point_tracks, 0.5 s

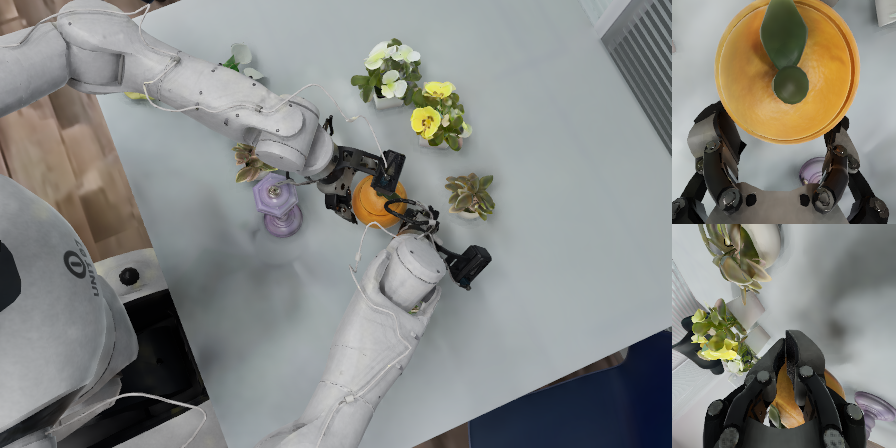R 156 -15 1134, 24 -38 90, -53 72 44, 0. L 44 -53 1153, 48 35 81, -29 93 -22, 87. Camera 1191, 0 -24 -97
0: (413.9, 242.5, 1.027)
1: (425.6, 211.7, 1.130)
2: (419.1, 219.8, 1.139)
10: (328.0, 167.8, 1.057)
11: (351.6, 222.3, 1.141)
12: (368.3, 168.7, 1.165)

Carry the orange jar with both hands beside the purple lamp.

0: (399.6, 269.4, 0.983)
1: (408.0, 232.5, 1.086)
2: (401.8, 241.1, 1.095)
10: (312.8, 201.3, 1.002)
11: (342.5, 254.8, 1.085)
12: (357.2, 197.9, 1.109)
